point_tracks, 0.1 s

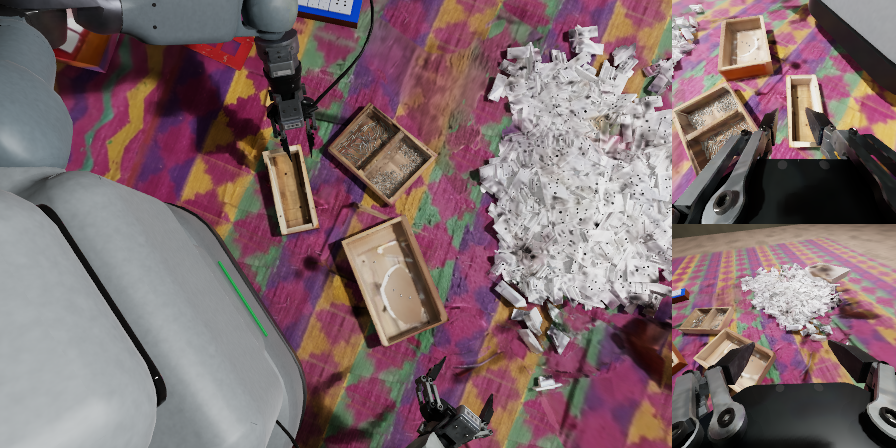R 231 263 987, 51 -57 64, 78 63 -6, 101. L -70 -138 1127, 14 76 63, -98 20 -2, 38. Camera 1233, 0 -8 -100
0: (441.8, 430.5, 0.910)
1: (441.3, 352.7, 0.991)
2: (496.3, 397.6, 0.984)
10: (289.1, 100.7, 1.051)
11: (286.2, 157.7, 1.126)
12: (315.0, 152.0, 1.128)

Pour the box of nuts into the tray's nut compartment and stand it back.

0: (441.8, 419.8, 0.923)
1: (437.3, 345.0, 1.004)
2: (491.2, 381.3, 0.998)
